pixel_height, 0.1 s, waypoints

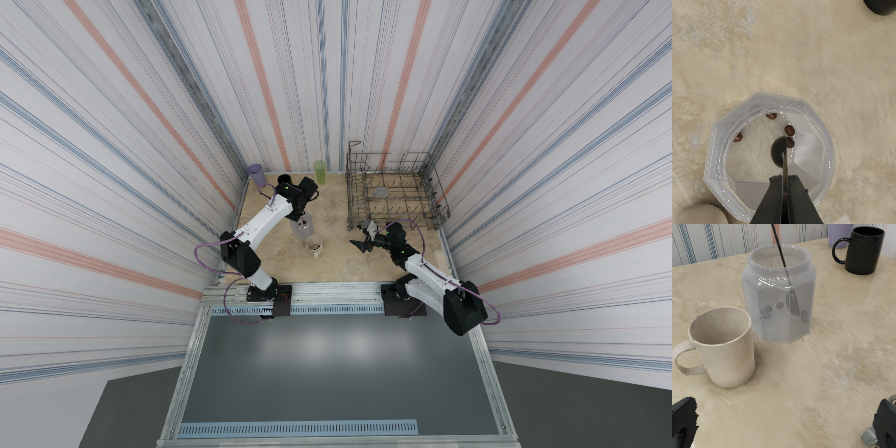R 82 776 388, -87 28 41, 43 1 90, 80. L -195 733 484, -29 87 40, 40 -27 88, 3. Camera 954, -1 87 49, 100 1 0

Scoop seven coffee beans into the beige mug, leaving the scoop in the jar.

R356234177500500500499 L295212211500501500497
